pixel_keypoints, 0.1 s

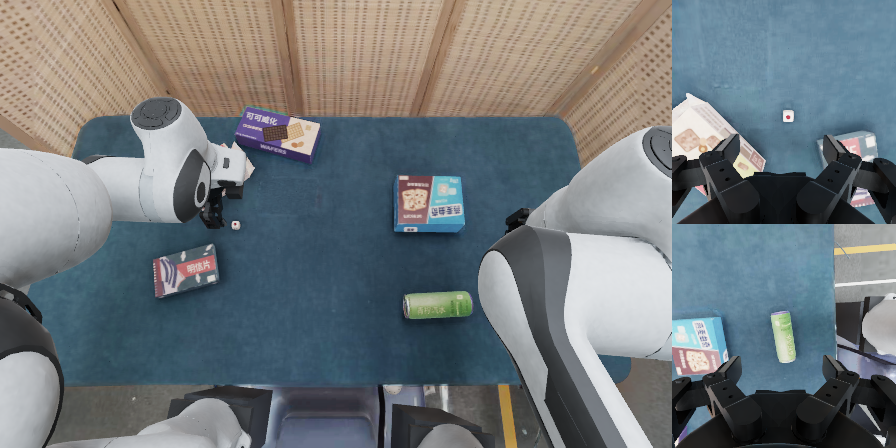R 266 77 564, 2 39 92, -9 92 -38, 85. L -253 -44 817, 0 35 94, -1 94 -35, 85. Camera 866, 0 -36 -93

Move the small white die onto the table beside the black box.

L370438492385510490391443495
